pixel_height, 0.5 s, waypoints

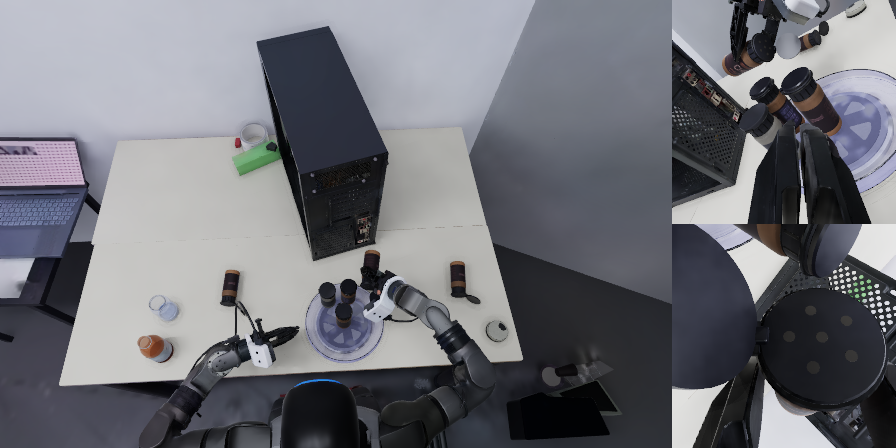R 76 973 378, -49 61 62, -69 -71 14, 41. L -109 964 234, 90 16 40, 25 56 -79, 3. Camera 1117, -1 88 47, 100 1 0

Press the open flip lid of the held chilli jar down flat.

R319291187452506580459 L290330159542527509497
